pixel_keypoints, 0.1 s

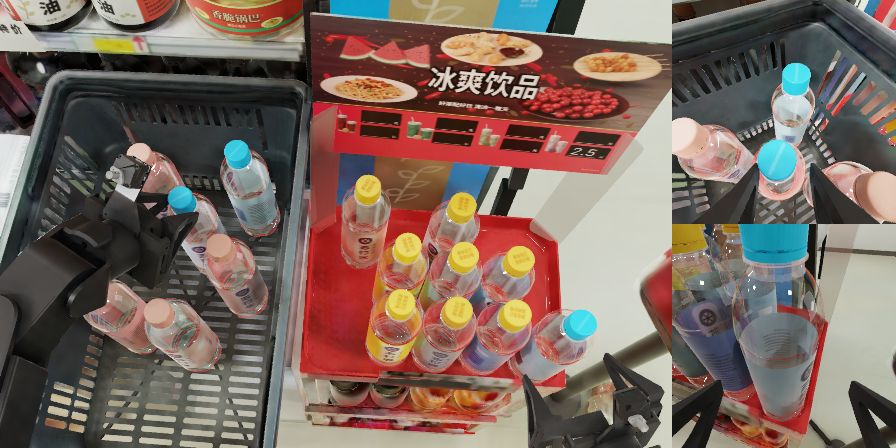R 271 175 752, -24 -70 67, 97 -22 11, 99. L -183 -14 744, 46 -39 80, 84 49 -25, 39. Camera 870, 0 -40 -92

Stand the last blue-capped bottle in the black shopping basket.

R787865500686742500777707499 L228521408345482416302434421
